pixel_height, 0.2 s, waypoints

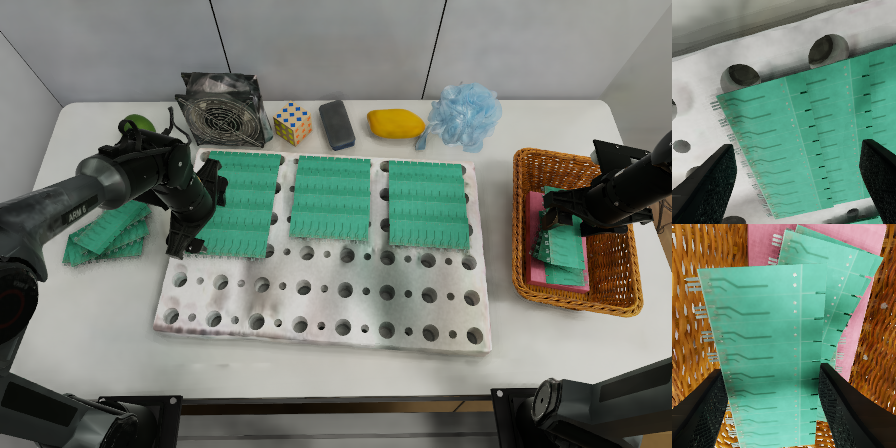R 379 630 315, -17 98 9, 98 17 -9, 60. L -215 648 325, 1 100 10, 27 -10 96, 79. Camera 730, 0 89 45, 100 0 0

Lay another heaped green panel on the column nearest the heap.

R537218130500468494495 L182218092493547502501
